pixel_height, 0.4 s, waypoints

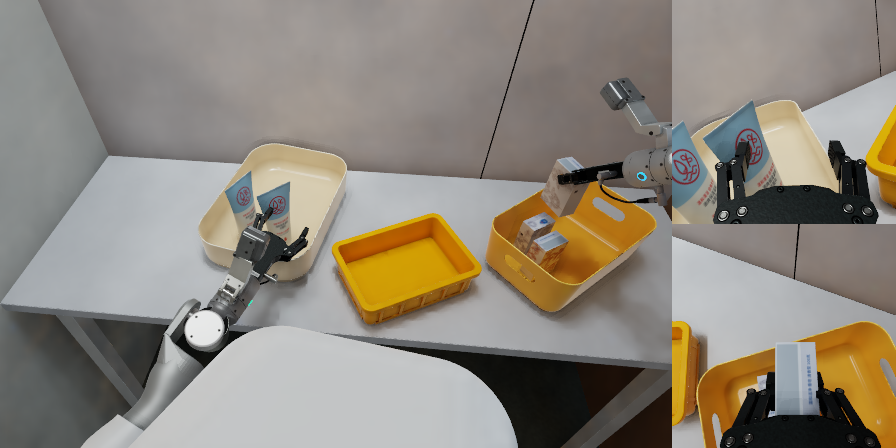R 440 545 645, -21 71 67, 95 0 30, 31. L -98 628 608, 44 -9 89, 87 29 -40, 72. Camera 769, 0 72 69, 100 0 0

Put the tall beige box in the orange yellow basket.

R613180204500521500493
